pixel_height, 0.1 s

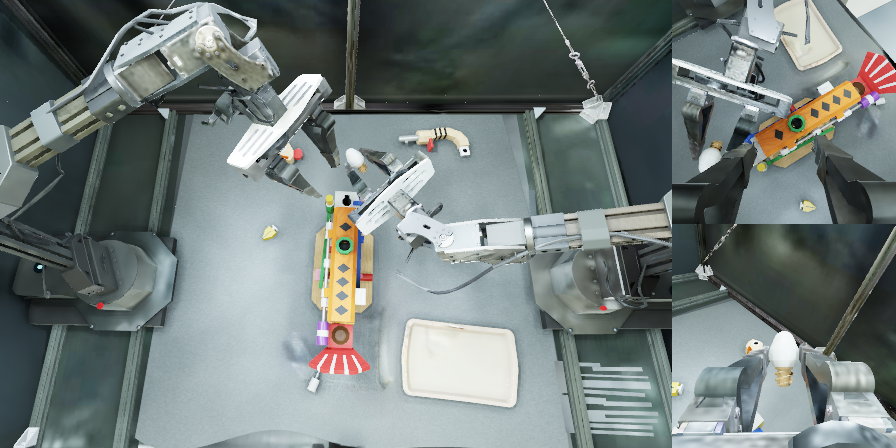R 32 591 312, -53 37 76, 75 -22 63, 25. L -20 481 230, 45 85 -29, -56 1 -83, 42. Camera 828, 0 95 32, 100 0 0

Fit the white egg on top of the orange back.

R358158242501500500475 L326169353483485503501
